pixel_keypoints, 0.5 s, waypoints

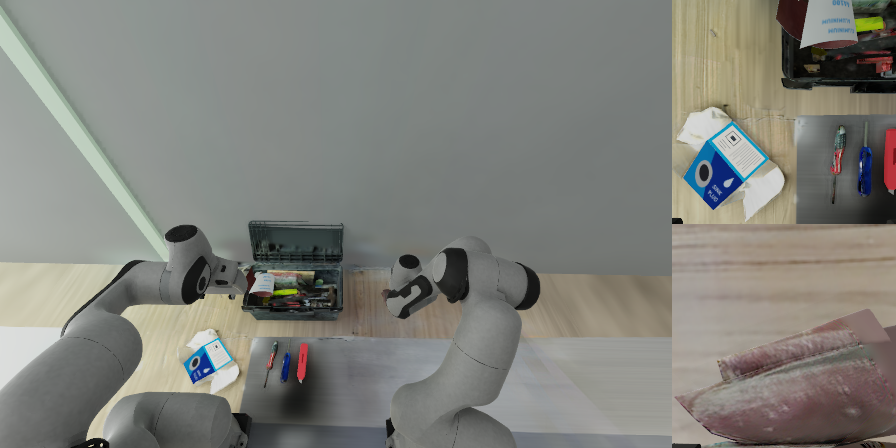R 249 316 1227, -1 66 75, 7 -75 66, 63. L -357 213 880, -1 69 73, 100 2 -1, 78. Camera 1204, 1 -66 -75

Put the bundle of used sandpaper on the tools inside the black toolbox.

R565591490561625494560601488
